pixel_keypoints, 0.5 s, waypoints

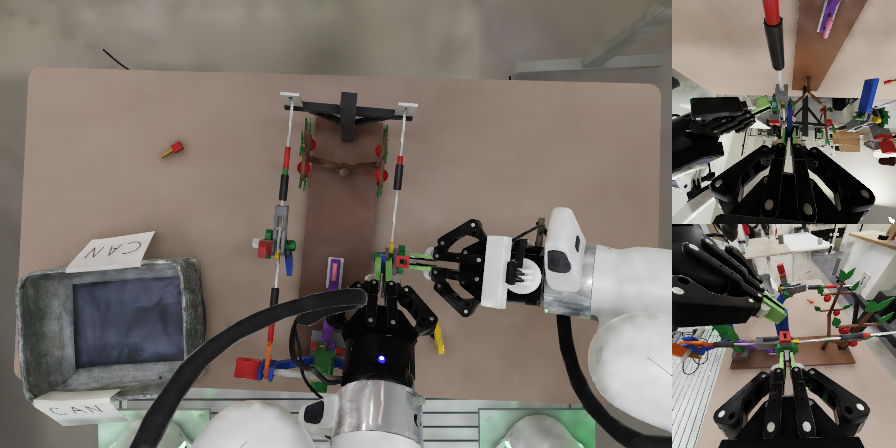R 116 53 644, -85 -7 52, 8 -100 -1, 10. L 60 58 584, 10 -70 70, -100 -8 5, 8. Camera 852, -2 -2 -100

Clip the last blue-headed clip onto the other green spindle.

R669571499580566499581545499 L542692502529565503561570502
